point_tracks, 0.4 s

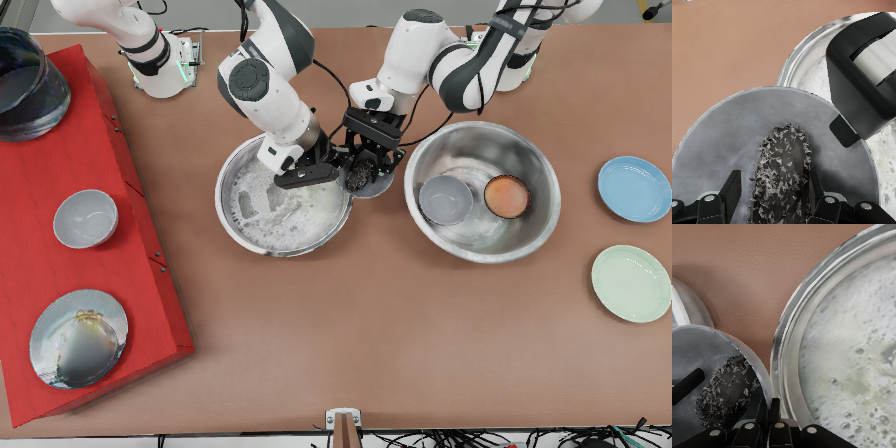R -4 -121 913, 36 28 89, -93 15 33, 5. L 65 -120 936, -27 70 66, -86 -48 17, 56. Camera 1046, -1 -33 -95
0: (312.6, 147.3, 0.807)
1: (339.4, 170.1, 0.909)
2: (329.2, 172.2, 0.917)
10: (381.2, 128.9, 0.857)
11: (349.8, 165.6, 0.943)
12: (378.1, 180.5, 0.930)

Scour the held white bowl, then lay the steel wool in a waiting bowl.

0: (312.0, 146.8, 0.805)
1: (337.9, 170.0, 0.908)
2: (329.7, 171.7, 0.914)
10: (380.4, 129.2, 0.857)
11: (349.1, 166.0, 0.942)
12: (377.3, 180.8, 0.929)
